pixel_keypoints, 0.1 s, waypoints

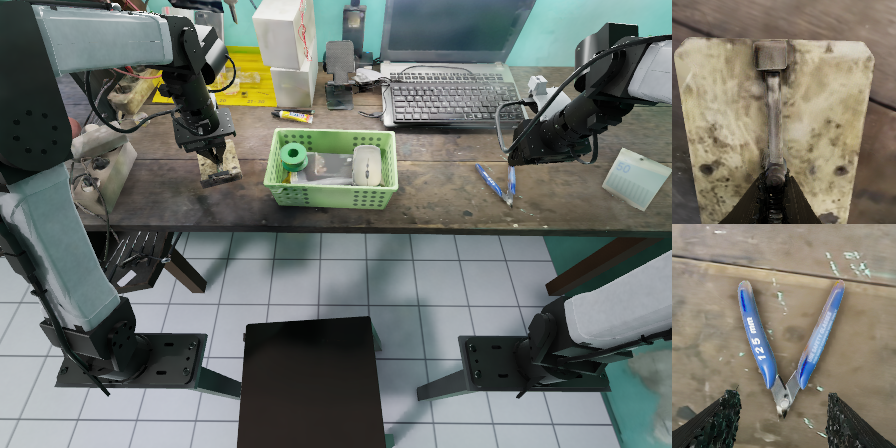R 352 -122 606, -3 22 98, 100 -8 5, 45. L -242 -135 660, -4 49 87, 94 -27 20, 9. Camera 551, 0 -52 -86

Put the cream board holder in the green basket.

R734353500671404500703401500 L347275355378360380367364384
